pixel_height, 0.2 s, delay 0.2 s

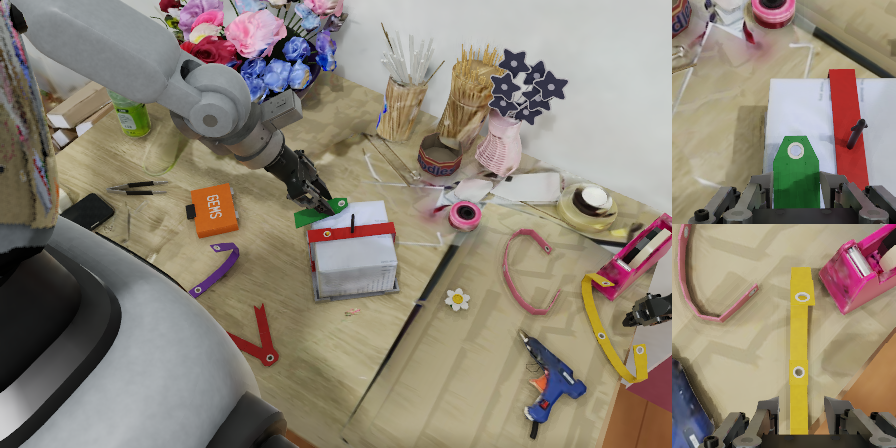R 465 734 351, -4 97 23, 99 0 14, 31. L -11 716 567, 53 85 7, 14 0 -99, 34. Camera 848, 0 81 59, 100 0 0

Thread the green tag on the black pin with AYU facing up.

R637321114500500500501 L327208122497500515496
